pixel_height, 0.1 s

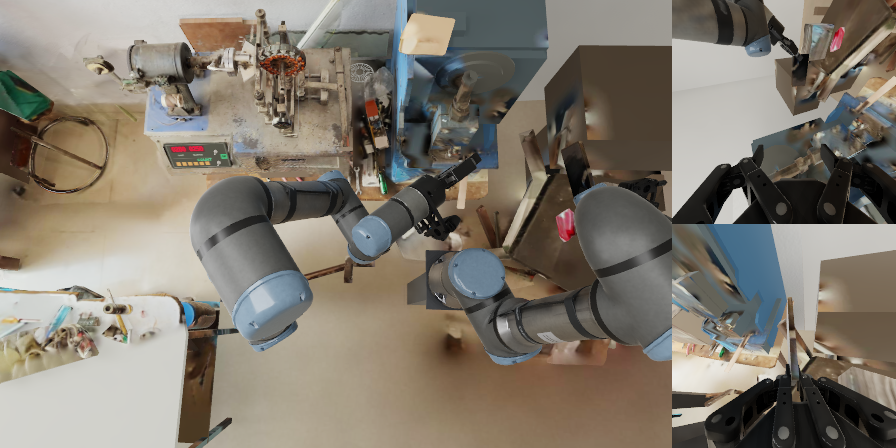R 621 1163 336, -28 73 63, 96 19 20, 10. L 254 954 343, 73 30 61, -37 93 -1, 87. Camera 1434, -4 98 21, 100 4 0

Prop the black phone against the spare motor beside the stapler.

R592219179496514496490 L467163481500500500501
